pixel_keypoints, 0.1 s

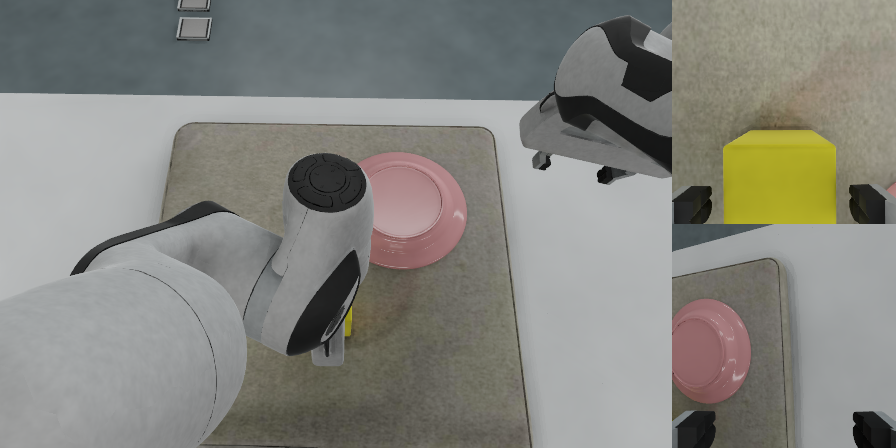R 296 -70 779, -26 43 86, 96 18 20, 77. L -7 93 800, 0 46 89, 2 -89 46, 78. Camera 868, 0 -47 -88

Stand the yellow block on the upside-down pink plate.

R802331500701404499773428500 L494555511495561509493667510
